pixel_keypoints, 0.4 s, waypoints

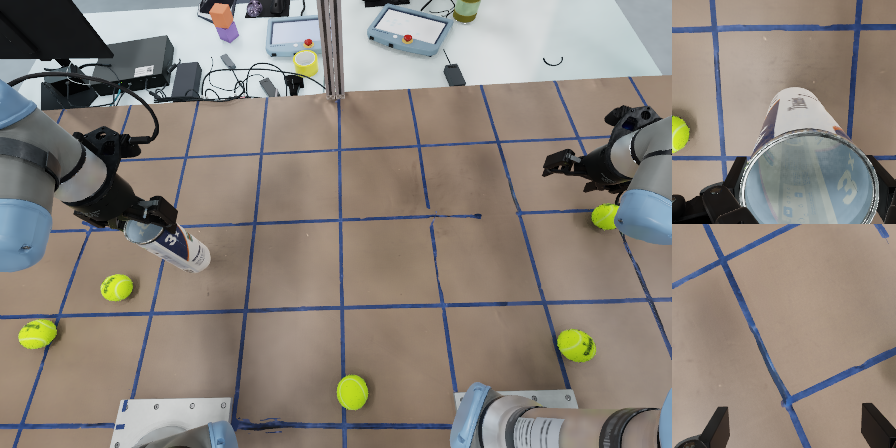R 512 -98 700, 6 9 99, 92 38 -9, 88. L -348 10 594, 5 41 91, 100 -5 -3, 76. Camera 784, -6 -41 -91

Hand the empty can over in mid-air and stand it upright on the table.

R833422563760450551810481526 L290497611341532593315535590
